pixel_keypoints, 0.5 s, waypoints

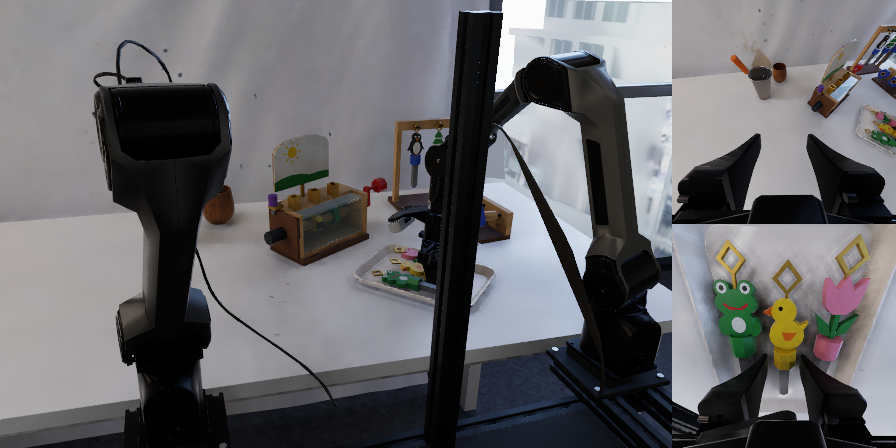R 190 96 1064, 0 92 39, 52 -33 79, 40. L -247 -68 888, -1 29 96, 100 -1 2, 60. Camera 528, 0 -92 -40

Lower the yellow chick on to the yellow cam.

R605489502598579518602573488 L321388500370435500316436500
